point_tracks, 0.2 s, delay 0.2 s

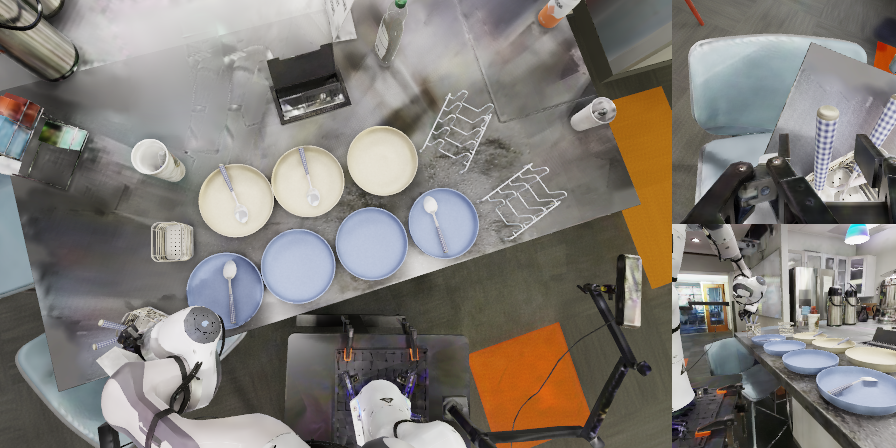R -487 322 791, -72 41 55, -57 -81 -14, 54. Camera 988, 6 -9 -99
0: (153.3, 348.4, 0.724)
1: (142.3, 370.2, 0.796)
2: (122.1, 346.8, 0.785)

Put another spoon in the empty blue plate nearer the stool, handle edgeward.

0: (152.3, 347.4, 0.729)
1: (134.7, 360.6, 0.798)
2: (129.1, 354.1, 0.795)
